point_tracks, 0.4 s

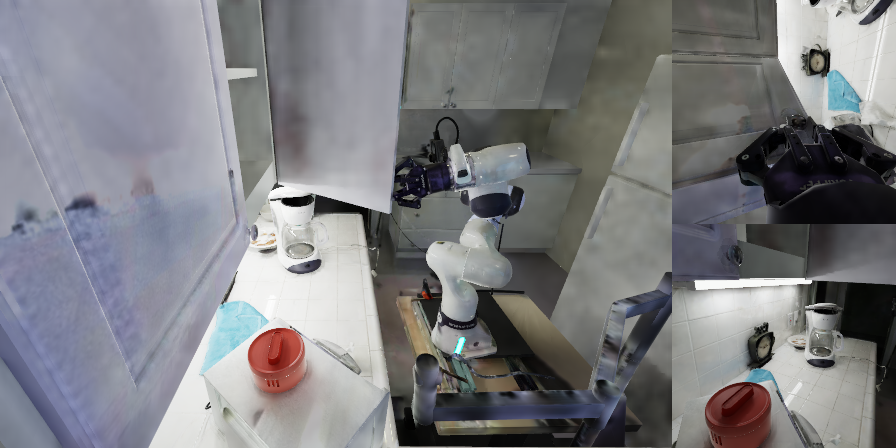R 118 -87 804, -96 20 20, 26 88 40, 32. Camera 999, 0 -89 -45
0: (429.6, 179.5, 0.779)
1: (379.9, 180.6, 0.794)
2: (384.0, 199.2, 0.814)

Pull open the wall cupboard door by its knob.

0: (432.0, 173.7, 0.821)
1: (385.8, 179.7, 0.845)
2: (387.2, 186.6, 0.853)
